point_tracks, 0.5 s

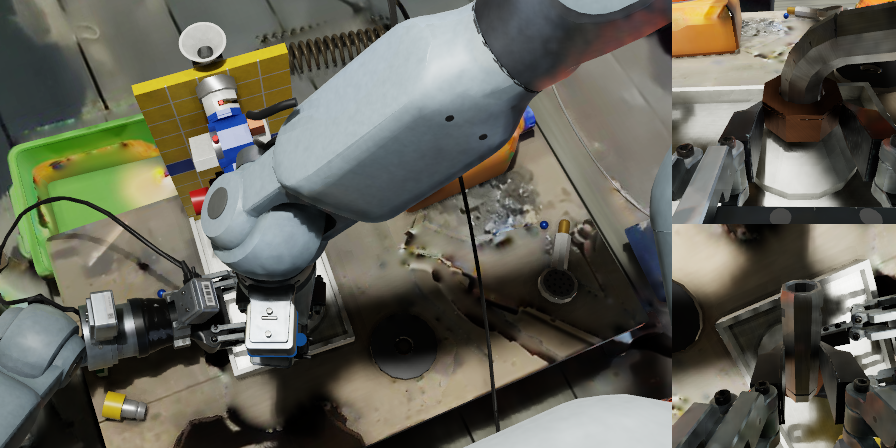R -57 112 907, -1 38 92, -100 -3 0, 22. L -62 91 974, 92 -16 35, 29 88 -36, 45. Camera 984, 0 -38 -92
0: (280.6, 288.9, 0.796)
1: (304.7, 320.9, 0.907)
2: (268.5, 319.9, 0.907)
10: (190.9, 316.8, 0.932)
11: (293.4, 321.6, 0.962)
12: (279.3, 273.5, 0.986)

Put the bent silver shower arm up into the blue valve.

0: (298.6, 286.1, 0.798)
1: (310.7, 315.2, 0.910)
2: (294.4, 320.7, 0.907)
10: (192.3, 311.9, 0.934)
11: (290.2, 304.5, 0.971)
12: (286.6, 289.5, 0.978)
